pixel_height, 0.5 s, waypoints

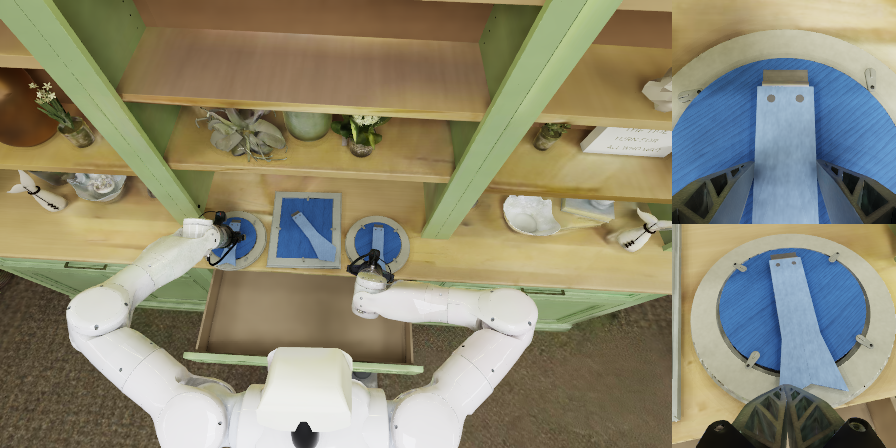R 128 1083 394, 14 81 57, 97 -1 -22, 0. L -364 1118 519, 2 90 43, 100 0 -5, 39. Camera 1353, 1 89 46, 100 -1 0

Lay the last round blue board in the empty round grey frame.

R372269291501500500500 L232238229500500500487
